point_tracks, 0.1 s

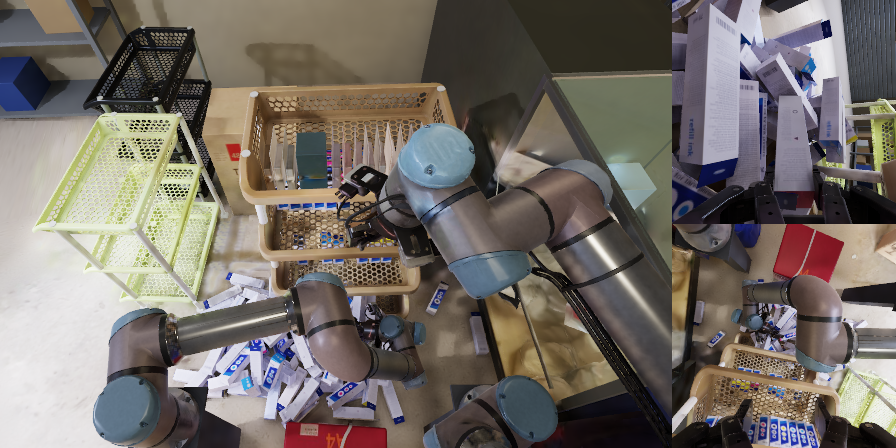R 77 29 699, -12 34 93, -96 19 -19, 63. L 20 391 1425, -84 7 54, -44 -66 -61, 38. Camera 1028, -1 -56 -83
0: (394.8, 216.6, 0.587)
1: (398.6, 235.2, 0.707)
2: (356.4, 244.0, 0.691)
10: (369.5, 329.7, 1.361)
11: (338.0, 323.5, 1.408)
12: (344.6, 331.0, 1.443)

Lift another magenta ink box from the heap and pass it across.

0: (394.8, 216.6, 0.587)
1: (398.6, 235.3, 0.707)
2: (356.5, 244.2, 0.692)
10: (373.0, 329.7, 1.337)
11: (343.0, 325.8, 1.396)
12: (345.4, 328.5, 1.408)
